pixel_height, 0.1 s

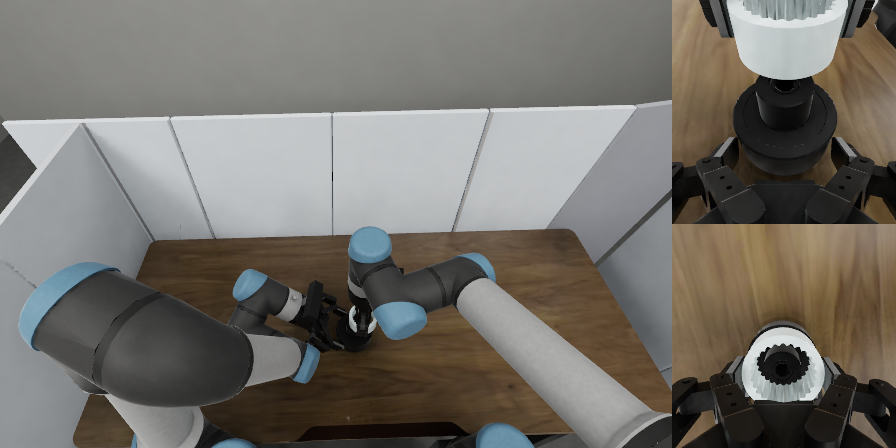R 56 793 392, 0 100 0, -12 0 -99, 65. L 6 883 399, 76 64 -10, -12 -1 -99, 82. Camera 912, -1 75 66, 100 1 0

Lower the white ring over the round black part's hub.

R363317119500500500460 L343333031500501500460
